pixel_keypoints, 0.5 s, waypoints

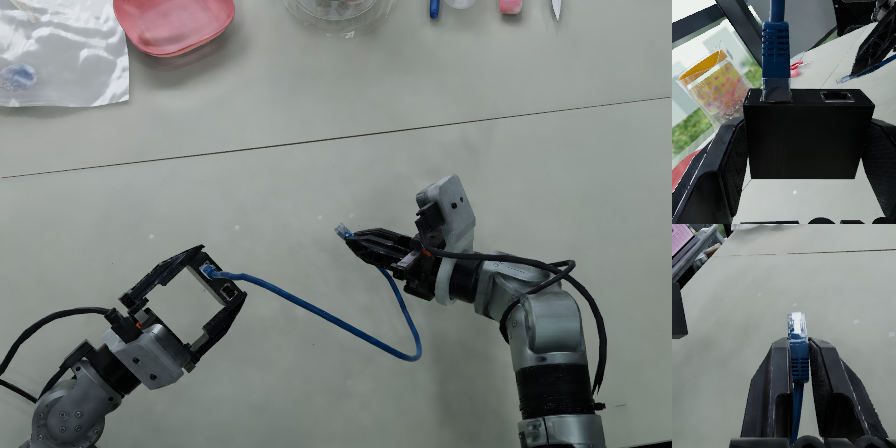R 24 17 741, -85 -27 45, 53 -36 77, 10. L -112 50 681, 70 -67 24, 62 74 26, 56. Camera 758, 1 -43 -90

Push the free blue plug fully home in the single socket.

R618628497494585458500574452 L280722512398619450358551520
